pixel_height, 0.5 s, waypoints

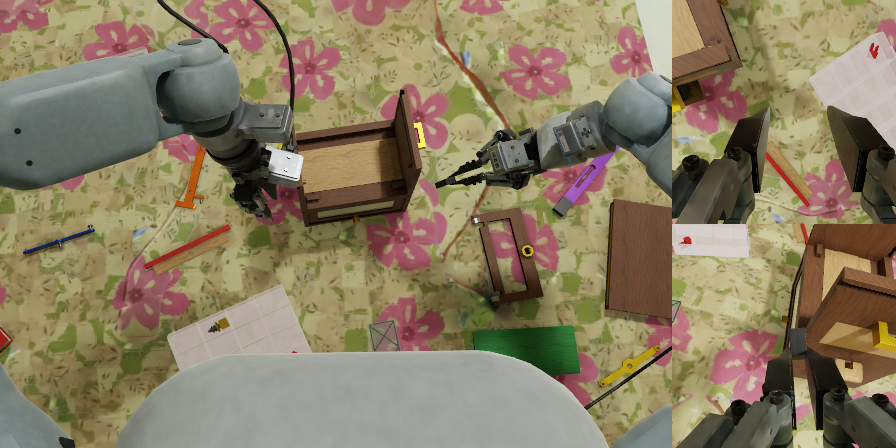R 189 963 328, -72 68 -8, -32 -23 92, 9. L -100 934 274, 19 96 -20, -14 -18 -97, 37. Camera 1200, 0 97 26, 100 0 0

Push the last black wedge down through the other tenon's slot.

R446148201486514486491 L250200237507473505501
